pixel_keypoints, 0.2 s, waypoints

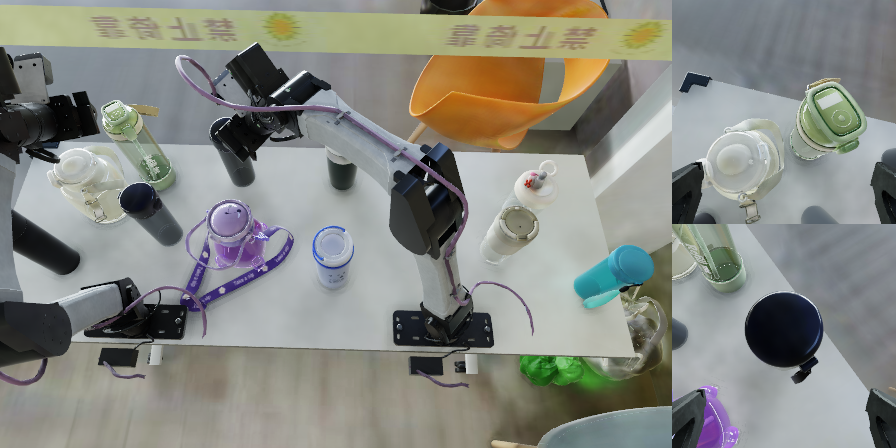R -179 -186 836, -52 -1 85, 57 -74 34, 88. L -469 -184 743, -15 -31 94, 98 -20 9, 89. Camera 926, 0 -42 -91

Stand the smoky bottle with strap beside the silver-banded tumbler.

R430342521388392517424333520 L194351500265333500197349500
